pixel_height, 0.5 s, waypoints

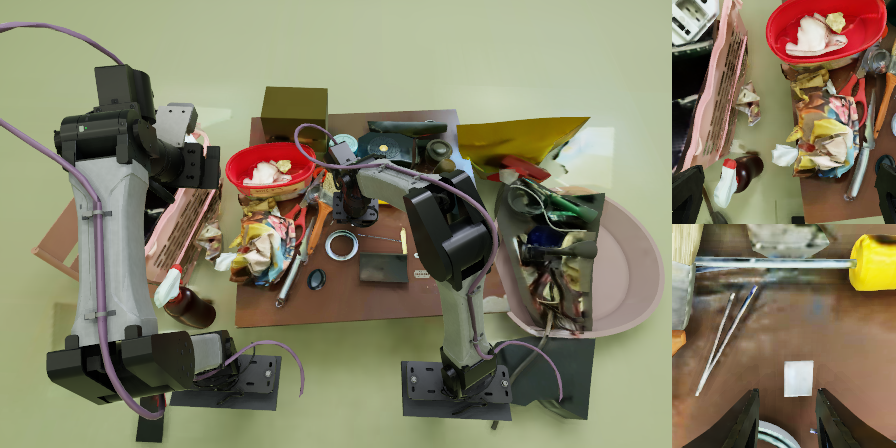R 46 823 471, -2 98 18, 100 2 -2, 29. L -248 538 400, 3 88 48, 100 0 -5, 90. Camera 850, 0 87 48, 100 0 0

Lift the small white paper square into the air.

R355221015498501498499 L189171313
